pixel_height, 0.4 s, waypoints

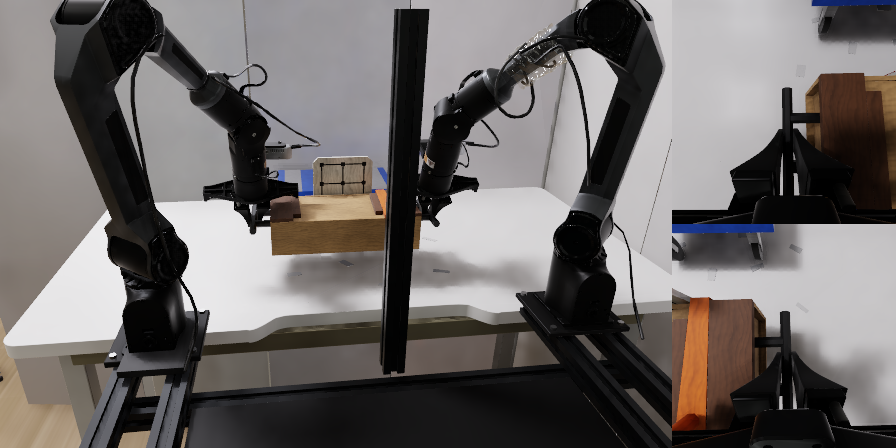R 175 368 893, -4 91 41, 99 0 11, 12. L -153 364 855, -6 91 42, 99 1 12, 12. Camera 475, 0 40 92, 100 0 0

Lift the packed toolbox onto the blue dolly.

R422180154503500501488 L256185155503500500488
